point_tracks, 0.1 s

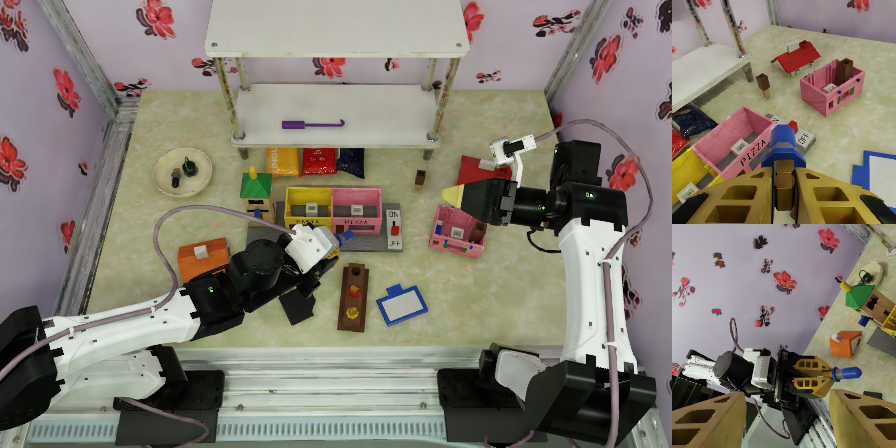R 174 -44 719, -96 -16 22, 23 -5 97, 41. L -9 39 833, 71 -39 59, 61 75 -25, 10. Camera 952, 0 -49 -87
0: (532.5, 207.7, 0.693)
1: (449.8, 195.3, 0.689)
2: (449.6, 195.5, 0.749)
10: (277.5, 276.5, 0.763)
11: (335.8, 252.2, 0.830)
12: (325.6, 239.5, 0.837)

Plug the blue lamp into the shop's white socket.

0: (532.5, 207.7, 0.693)
1: (449.9, 195.3, 0.689)
2: (449.5, 195.5, 0.748)
10: (267.7, 271.2, 0.748)
11: (332.0, 240.4, 0.792)
12: (325.4, 230.8, 0.796)
